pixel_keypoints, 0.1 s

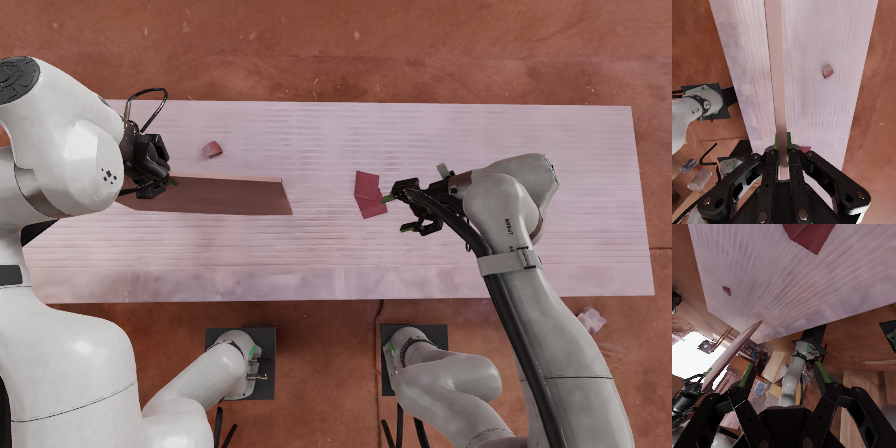R 140 -23 782, -72 22 65, 56 74 37, 91. L -359 -98 667, -2 17 99, 4 -98 17, 13. Camera 1132, 5 -13 -99

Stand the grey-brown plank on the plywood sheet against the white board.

R593459516538452502556506496 L310399440343422449342436454
